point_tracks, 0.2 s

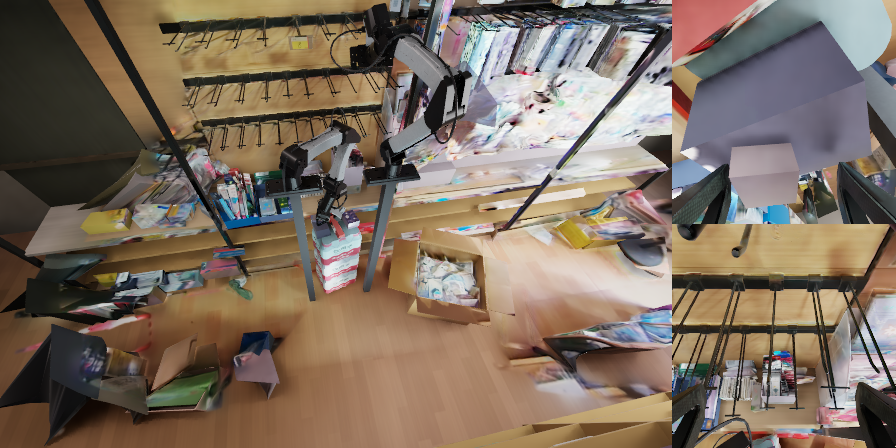R 111 -582 975, -14 -32 94, 98 -15 10, 98. L -84 -27 1419, -34 61 72, -7 74 -67, 69. Camera 1234, 0 -60 -80
0: (376.4, 52.5, 0.863)
1: (350.8, 62.9, 0.969)
2: (382.9, 59.9, 0.981)
10: (327.1, 203.6, 1.333)
11: (318.9, 225.3, 1.390)
12: (320.7, 212.7, 1.449)

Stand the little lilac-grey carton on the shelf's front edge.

0: (376.4, 52.4, 0.863)
1: (350.8, 62.8, 0.969)
2: (382.9, 59.8, 0.981)
10: (330.9, 203.5, 1.338)
11: (319.8, 223.4, 1.397)
12: (321.2, 210.0, 1.451)
